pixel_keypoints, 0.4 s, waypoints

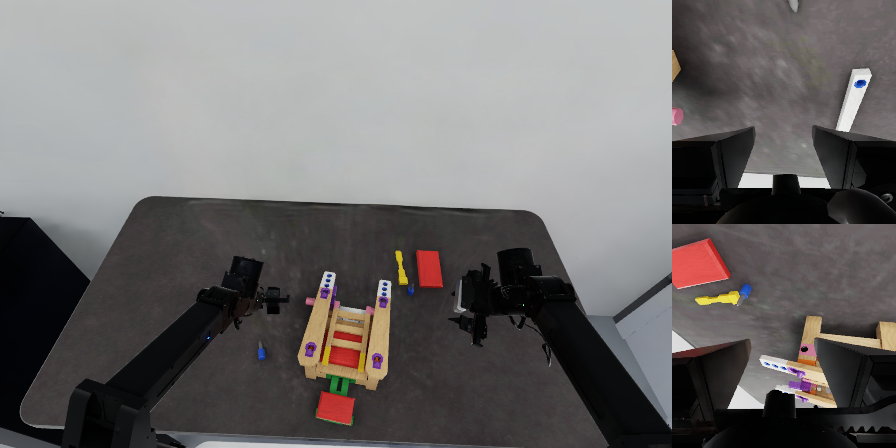R 266 187 789, -41 30 86, -31 84 -44, 55. L -187 188 866, 4 18 98, -100 1 4, 50. Camera 886, 2 -66 -75

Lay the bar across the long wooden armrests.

R661616500621599502615651498 L387597652387582631409580638
